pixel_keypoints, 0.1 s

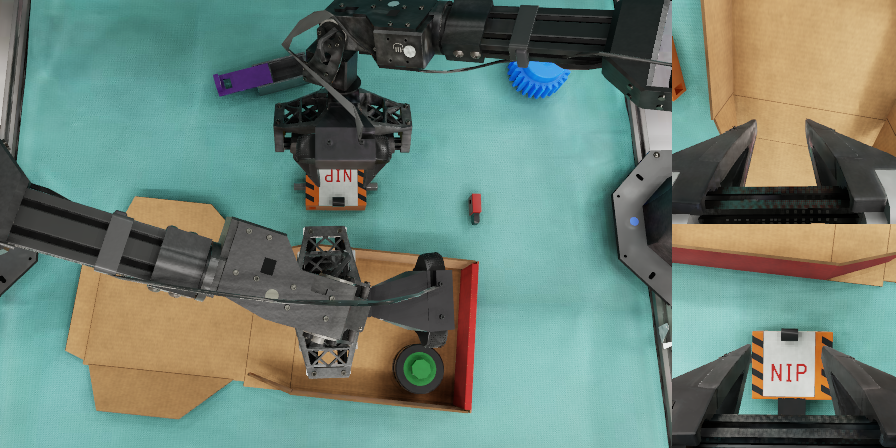R 7 -55 726, -1 67 74, -100 0 -1, 51. L -13 85 688, -3 8 100, 3 100 -8, 35. Camera 786, 2 -22 -98

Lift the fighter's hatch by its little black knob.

R508310500537432500475432500 L503624493502657493501578495
